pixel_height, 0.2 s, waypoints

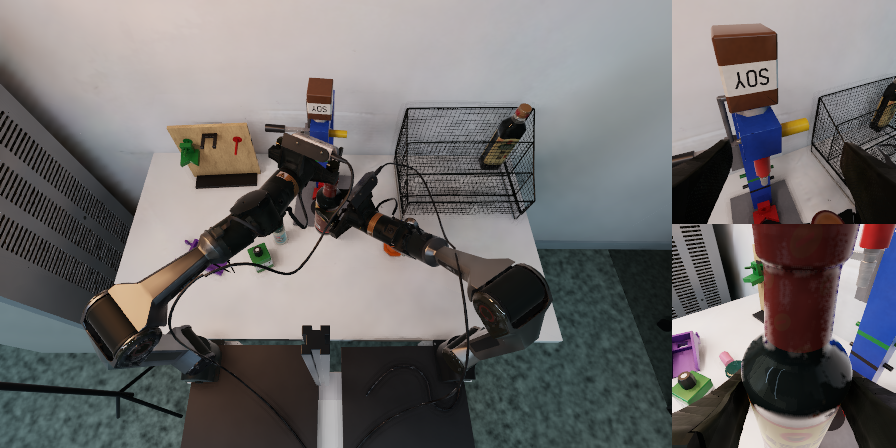R -3 753 445, -74 33 58, 62 -1 79, 62. L -23 581 476, 42 27 87, 90 2 -44, 80. Camera 965, 2 89 46, 100 -2 0

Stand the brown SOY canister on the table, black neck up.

R354184241495529505486 L318121429507475497501
